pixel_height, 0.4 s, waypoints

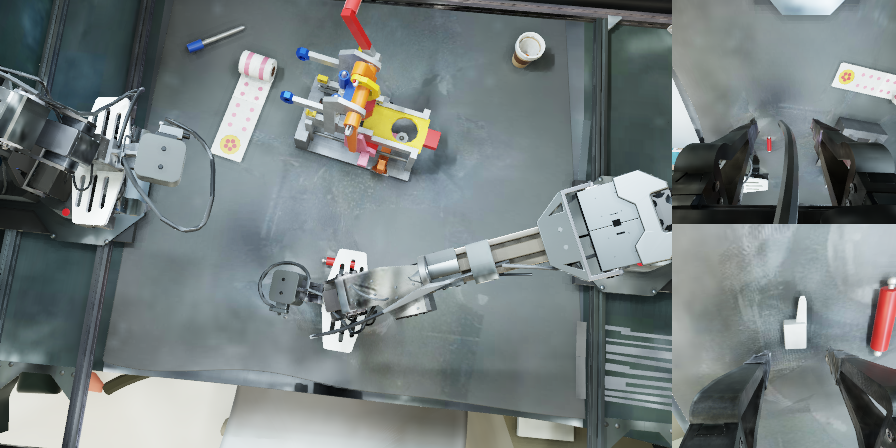R 24 889 30, -2 100 -2, 18 2 98, 43. L -247 672 179, 23 97 -3, 11 0 99, 48. Camera 919, 1 98 19, 100 -1 0

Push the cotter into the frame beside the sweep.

R349306010501499498501 L149182246501497500501
